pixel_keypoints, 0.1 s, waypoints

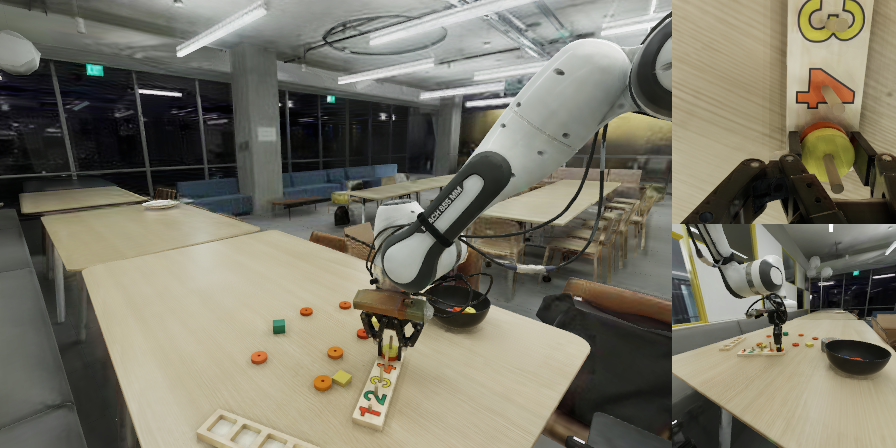R 122 289 735, 0 97 24, -93 -9 36, 37. Camera 482, -1 -97 -24

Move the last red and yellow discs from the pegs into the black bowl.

R556602488559677497550674480
